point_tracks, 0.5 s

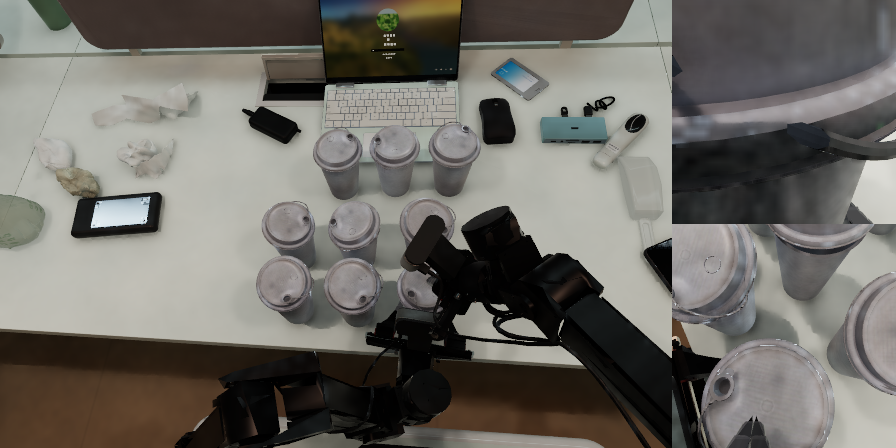R 146 88 781, -42 11 90, 55 -76 35, 0. L 150 140 895, 22 -80 56, 97 14 -18, 68. Camera 930, -11 -46 -88
0: (489.0, 282.4, 0.673)
1: (430.7, 288.2, 0.778)
2: (437.2, 277.5, 0.785)
10: (414.6, 373.9, 0.828)
11: (450.2, 310.8, 0.887)
12: (398.3, 302.0, 0.903)

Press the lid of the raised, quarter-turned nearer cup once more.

0: (493.7, 281.6, 0.666)
1: (434.2, 287.2, 0.771)
2: (440.8, 276.3, 0.778)
10: (414.6, 374.0, 0.828)
11: (444.9, 310.1, 0.889)
12: (403.4, 303.0, 0.901)
